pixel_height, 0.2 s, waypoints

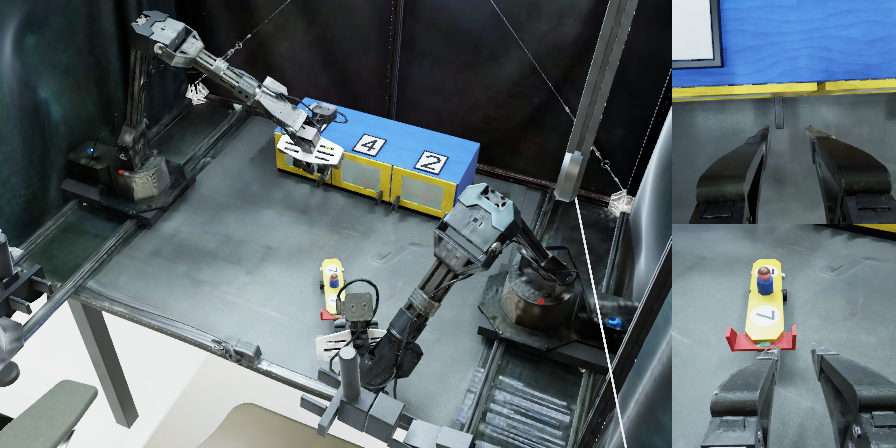R 36 1011 826, -6 35 93, 100 -2 7, 23. L -38 1003 1260, 21 89 40, 90 -2 -43, 28. Camera 1076, 0 68 73, 100 0 0

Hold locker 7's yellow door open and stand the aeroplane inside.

R353320065500500500499 L318175065502502502499
